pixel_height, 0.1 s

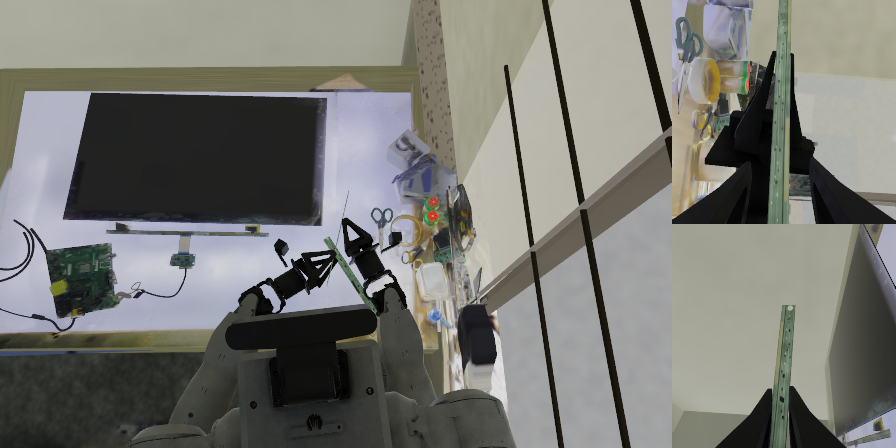R 9 1254 453, -47 -12 88, -12 99 7, 12. L -26 1249 364, 84 1 54, -2 -100 6, 39. Camera 1406, -1 94 34, 100 1 0

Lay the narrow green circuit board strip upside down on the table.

R347223152500500500493 L332257157500499501501
